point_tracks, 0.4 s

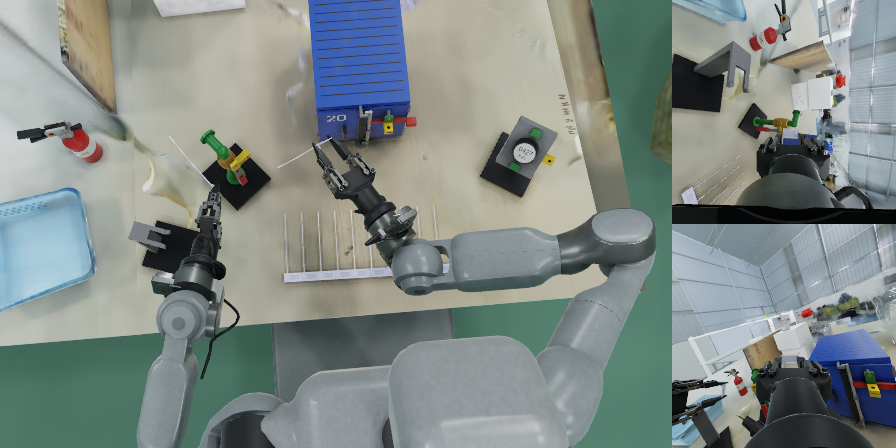R -24 -157 1267, -59 -77 24, 78 -46 42, 37. L -237 -60 1294, 5 -77 63, 8 -63 -78, 37. Camera 1492, 0 -20 -98
0: (360.2, 190.6, 1.239)
1: (311.9, 149.8, 1.255)
2: (335.0, 137.8, 1.279)
10: (206.8, 241.8, 1.218)
11: (216.3, 184.4, 1.272)
12: (218.2, 203.5, 1.316)

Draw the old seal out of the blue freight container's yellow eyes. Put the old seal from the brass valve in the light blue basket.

0: (341.5, 203.3, 1.280)
1: (294.2, 163.3, 1.285)
2: (313.8, 152.5, 1.314)
10: (182.4, 233.1, 1.201)
11: (187.2, 178.7, 1.264)
12: (191.8, 198.7, 1.303)
